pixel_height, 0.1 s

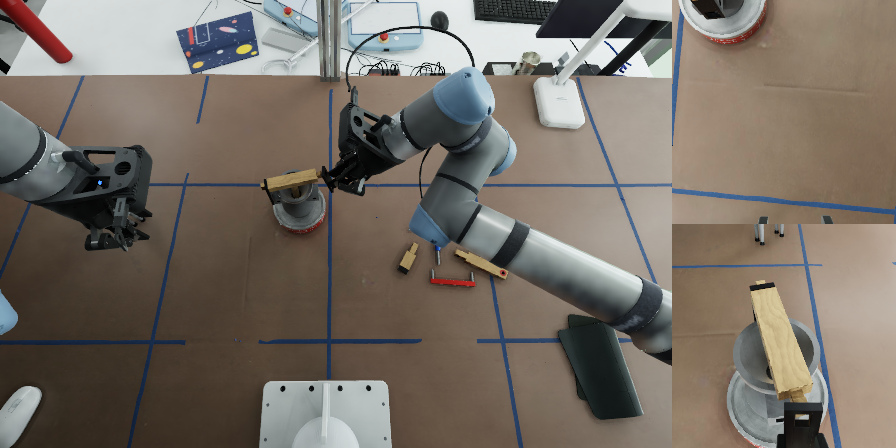R -1 548 311, -61 79 3, 5 -1 100, 23. L -335 464 171, 0 100 0, 10 0 -100, 40. Camera 696, 1 94 35, 100 -1 0

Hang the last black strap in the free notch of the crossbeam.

R333178147498493504477 L142225231500500500499
